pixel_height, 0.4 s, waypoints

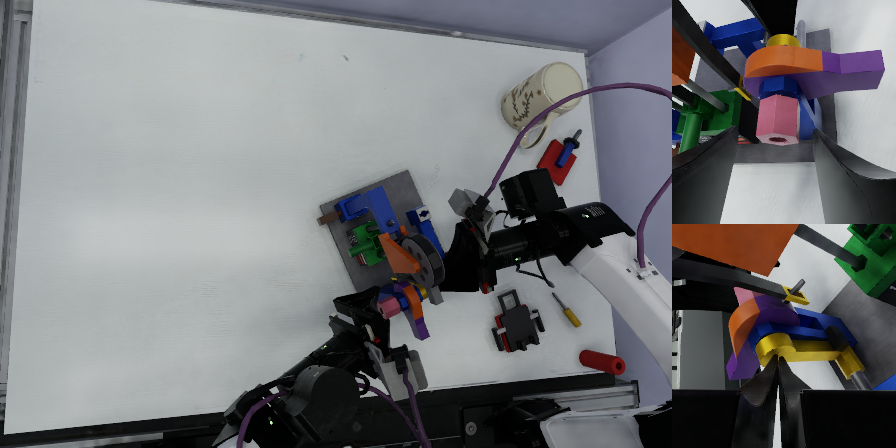R 295 578 -21, -90 35 -26, 13 77 62, 0. L 212 586 -55, 84 23 49, 41 31 -86, 55. Camera 700, 23 97 12, 97 -23 0

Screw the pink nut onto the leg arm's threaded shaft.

R432285122499500500500 L385308121457504480501
